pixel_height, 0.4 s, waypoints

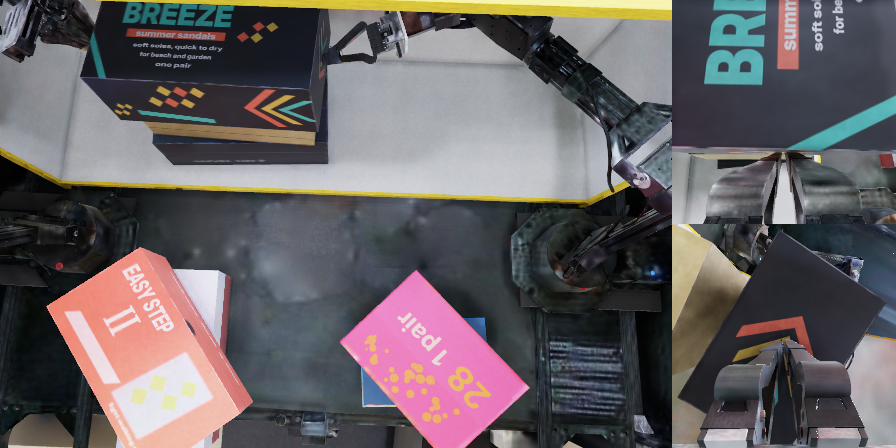R -9 636 372, -95 21 -23, -8 -89 -45, 0. L -331 637 390, 59 80 -13, -9 -10 -99, 0. Camera 989, 0 98 20, 100 0 0

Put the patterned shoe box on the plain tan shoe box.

R314060317496495504500 L119044336504505490500
